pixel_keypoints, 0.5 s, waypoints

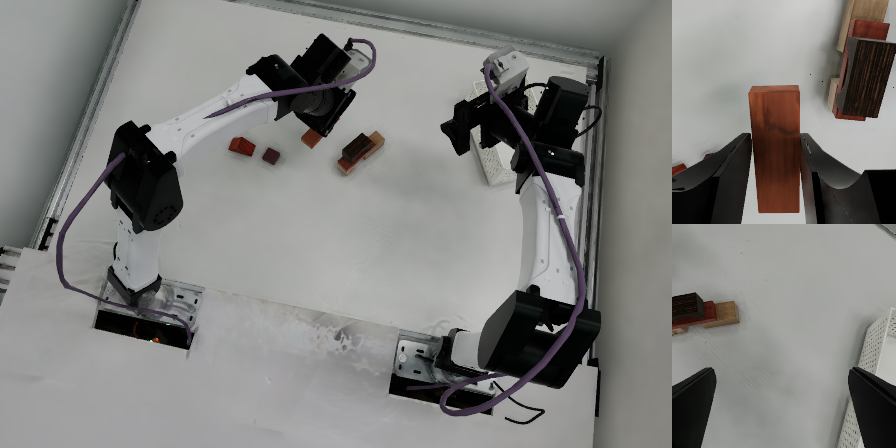R 233 -195 847, -47 -58 66, 85 -51 16, 86. L -23 -207 958, 31 -12 94, 76 62 -17, 29. Camera 998, 0 -27 -96

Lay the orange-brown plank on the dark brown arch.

R678383499605359500654315501 L497345488524362489512347487
